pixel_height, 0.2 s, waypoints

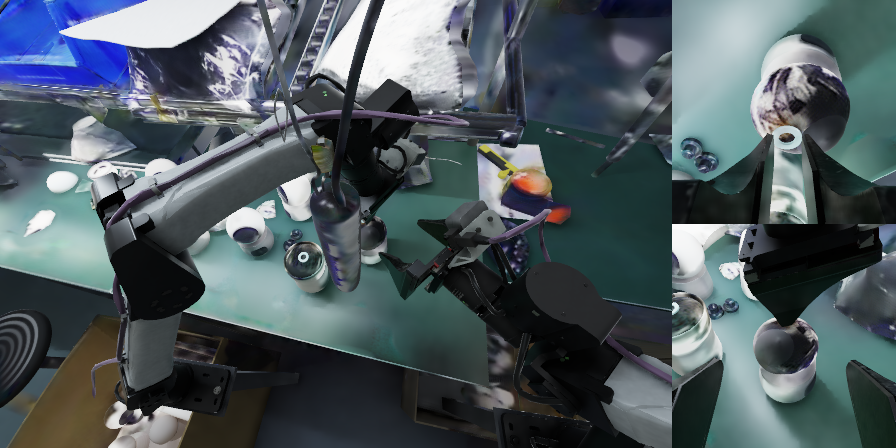R 72 389 193, -63 4 78, 78 1 63, 87. L 11 435 277, 25 95 19, 61 0 -79, 19. Camera 695, -9 86 51, 99 11 0

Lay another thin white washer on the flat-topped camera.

R405240306500500500501 L368214276502502498488
